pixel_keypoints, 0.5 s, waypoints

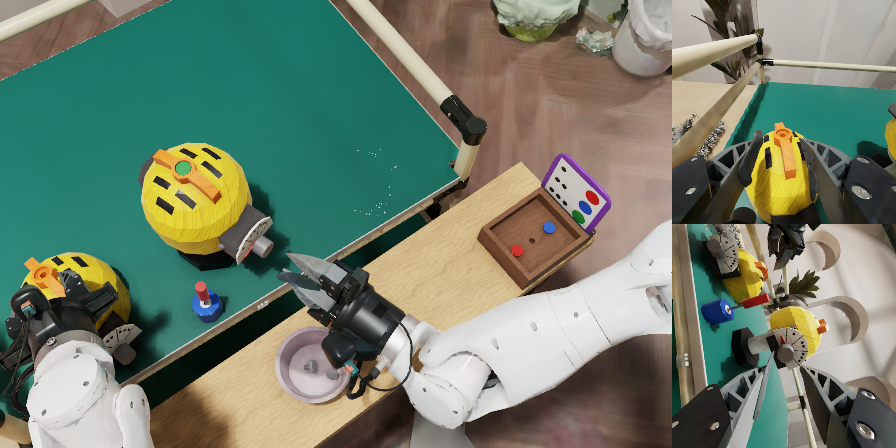R -62 59 914, -81 -55 23, 19 -61 -77, 40. L -368 86 867, -49 -41 77, 81 -55 21, 44. Camera 964, 0 -43 -90

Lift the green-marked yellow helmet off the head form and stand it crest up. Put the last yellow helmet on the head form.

R520588379433547392451487431 L229677500236578501188624499
